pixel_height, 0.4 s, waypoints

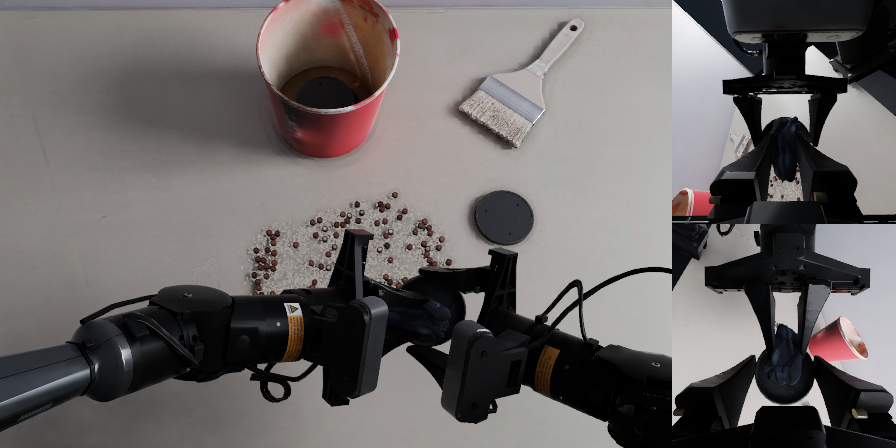R 85 695 205, -71 52 48, 14 -57 81, 74. L 67 677 197, 87 46 18, -14 57 -81, 25. Camera 850, -1 92 40, 100 1 0

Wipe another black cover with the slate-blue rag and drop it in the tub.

R429311156496504504459 L378316196497493497475
